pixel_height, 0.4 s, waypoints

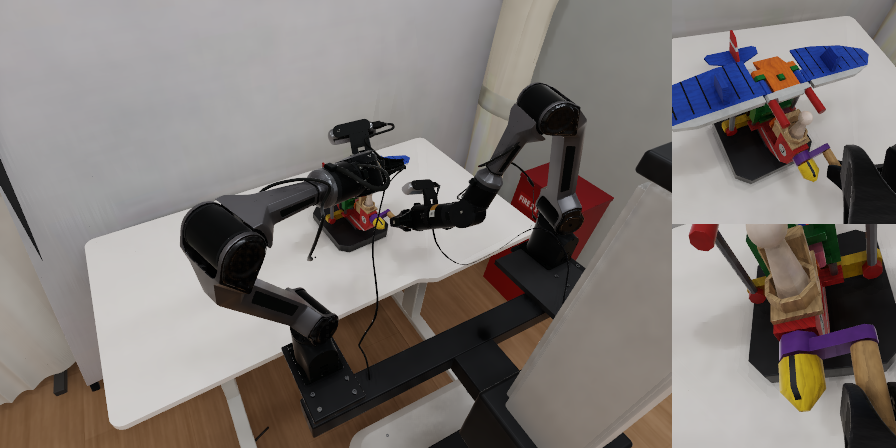R 159 718 782, -58 61 54, 81 33 49, 14. L 65 497 702, 10 55 83, 98 -22 2, 15. Camera 840, 0 68 73, 100 0 0

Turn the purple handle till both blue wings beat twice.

R390216152499501502496 L367169344500500500501
